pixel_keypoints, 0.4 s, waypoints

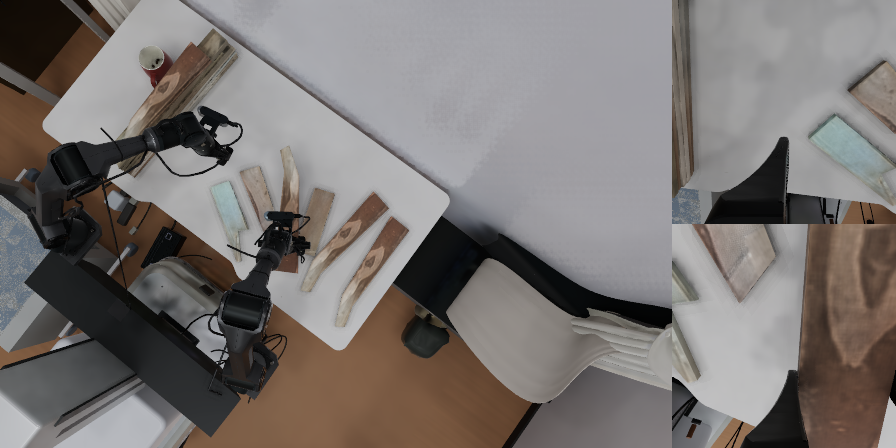R -144 63 1349, 0 10 100, 100 4 0, 66. L -350 -205 1295, -1 9 100, 90 44 -3, 82. Camera 1443, 0 -8 -100

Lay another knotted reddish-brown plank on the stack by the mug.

R402515487403517488418522488 L385415508413440507377419507
